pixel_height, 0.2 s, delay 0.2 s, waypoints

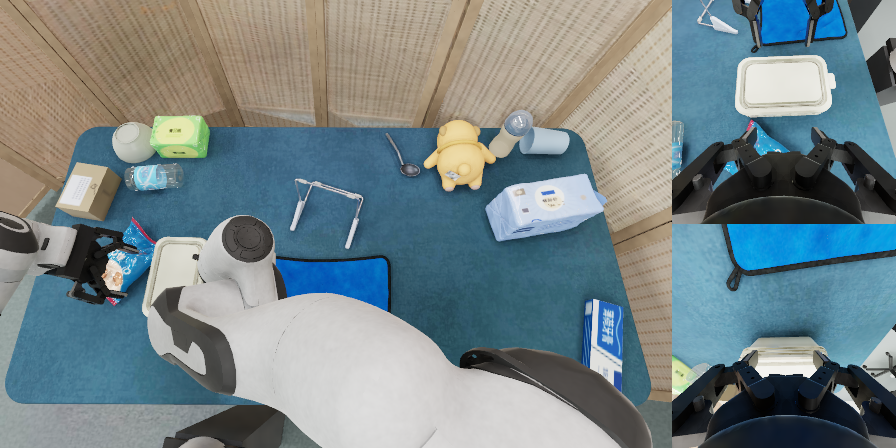R -266 755 164, -45 89 3, -7 0 -100, 85. L -439 754 175, 45 89 -3, -7 0 -100, 85. Camera 849, 0 94 35, 100 0 0

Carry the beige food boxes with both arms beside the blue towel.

R212277092500497500500 L131273093500497499500
